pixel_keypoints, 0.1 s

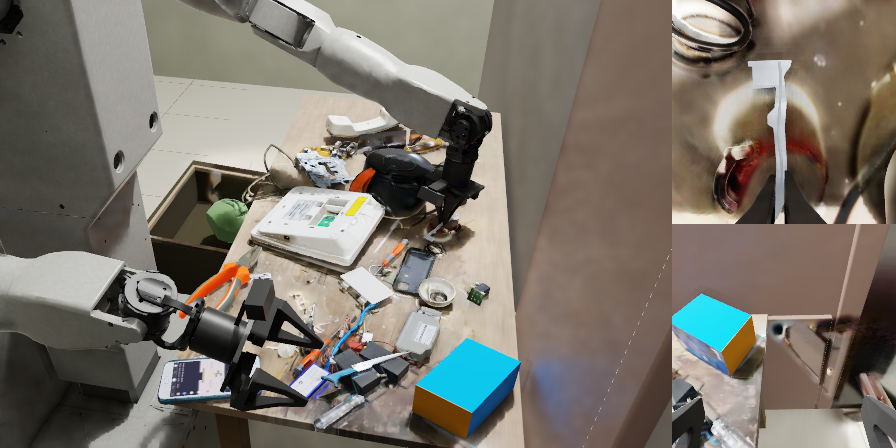R -37 181 772, 92 38 8, -18 61 -77, 89. L 222 -10 1276, -14 83 54, -77 -43 47, 5. Camera 777, 2 -80 -61

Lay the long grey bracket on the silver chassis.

R382663499 L620395485602471485611476487
